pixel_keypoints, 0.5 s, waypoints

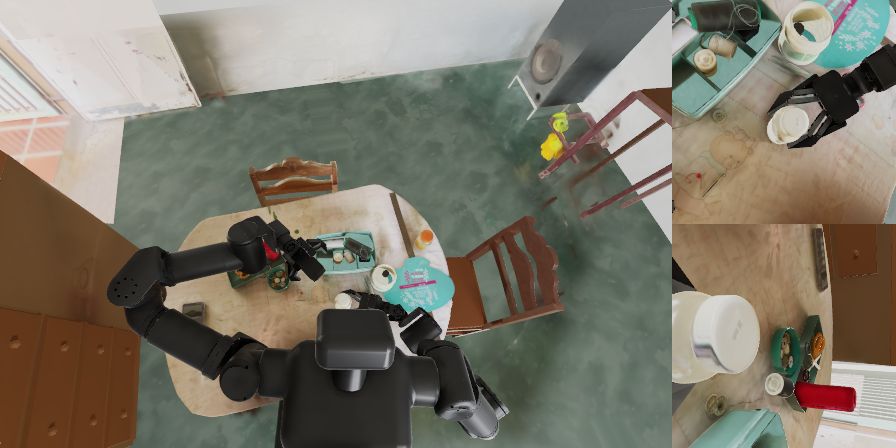R 21 285 1149, -92 -9 39, 26 -88 40, 55. L -73 132 998, 34 46 82, -69 72 -12, 107. Camera 1204, 2 -41 -91

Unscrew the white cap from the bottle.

R537626500504624507507610493 L504580545489603555526589540
